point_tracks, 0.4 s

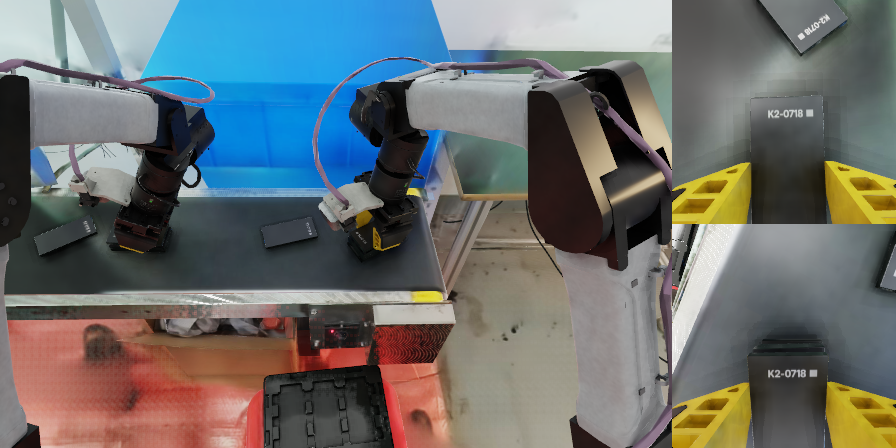R 56 14 676, -21 72 66, -52 -65 55, 43. L -319 9 680, -52 53 67, 2 -78 63, 43. Camera 577, 3 -62 -78
0: (393.2, 173.3, 0.596)
1: (382.4, 246.1, 0.658)
2: (360.0, 220.0, 0.693)
10: (156.5, 186.1, 0.599)
11: (145.7, 214.8, 0.700)
12: (133.4, 245.5, 0.660)

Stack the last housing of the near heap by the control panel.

0: (392.5, 172.0, 0.596)
1: (379.7, 242.4, 0.662)
2: (361.2, 221.0, 0.690)
10: (156.5, 186.1, 0.599)
11: (144.7, 217.2, 0.696)
12: (134.5, 242.8, 0.663)
